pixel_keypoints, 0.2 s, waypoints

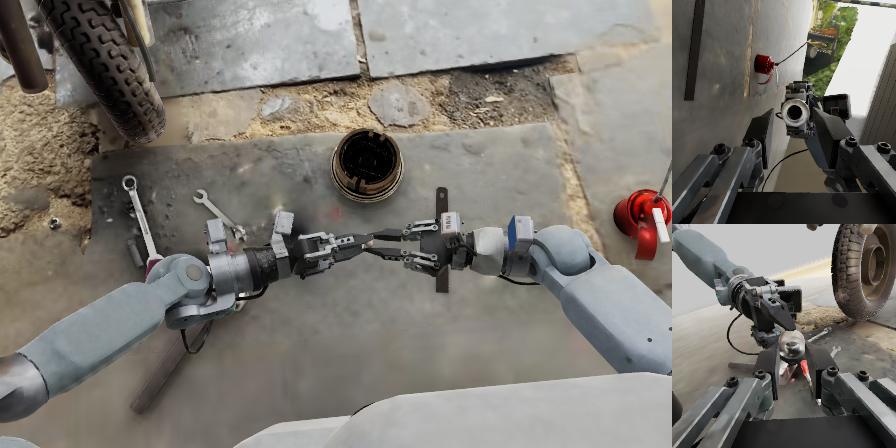R 56 31 985, -99 -7 8, 10 -88 47, 23. L 45 31 982, 95 -21 24, 13 -45 -89, 35. Camera 1192, 0 -27 -96

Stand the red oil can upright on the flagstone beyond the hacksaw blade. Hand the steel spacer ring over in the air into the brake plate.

R612534501537535510538519498 L448556497523519495517543500
